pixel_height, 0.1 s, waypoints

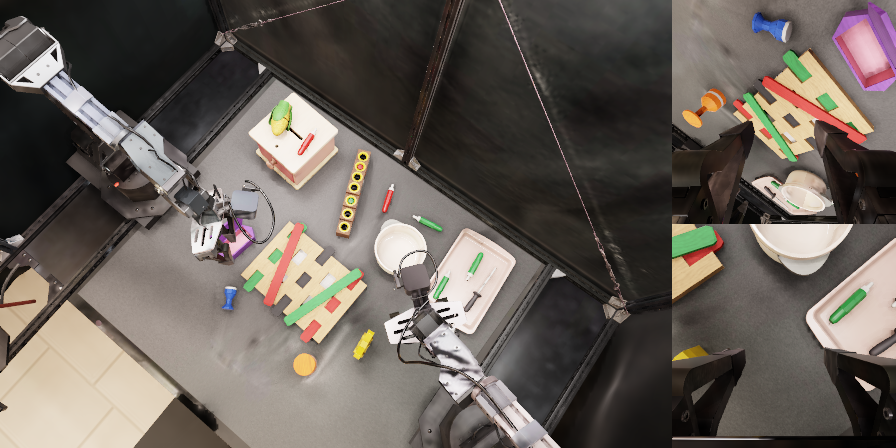R 157 995 107, -2 95 30, 96 -7 26, 62. L -221 947 232, 34 88 -34, -5 37 93, 50. Camera 1107, -1 96 29, 100 1 0

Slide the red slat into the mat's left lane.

L251279132507434543494
